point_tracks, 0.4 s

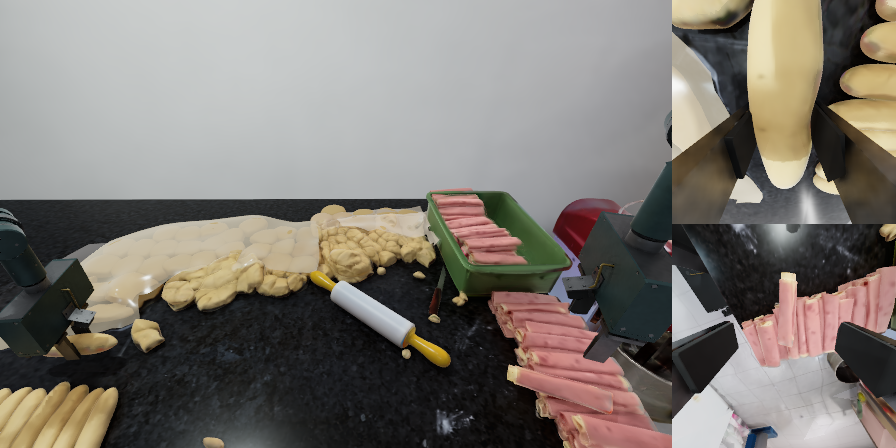R 371 153 470, 1 83 55, 34 -52 78, 80. L -505 235 626, 0 84 55, 10 55 -83, 36. Base. Camera 601, 0 -83 -55
0: (628.5, 265.9, 0.404)
1: (598.5, 356.8, 0.431)
2: (579.4, 303.6, 0.510)
10: (47.9, 301.0, 0.560)
11: (69.5, 357.0, 0.603)
12: (85.8, 332.4, 0.649)
base: (0.000, 0.000, 0.000)

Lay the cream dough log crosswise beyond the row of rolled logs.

0: (628.6, 265.9, 0.404)
1: (598.6, 356.8, 0.431)
2: (579.5, 303.6, 0.510)
10: (52.8, 309.9, 0.572)
11: (74.0, 363.8, 0.615)
12: (89.3, 339.7, 0.661)
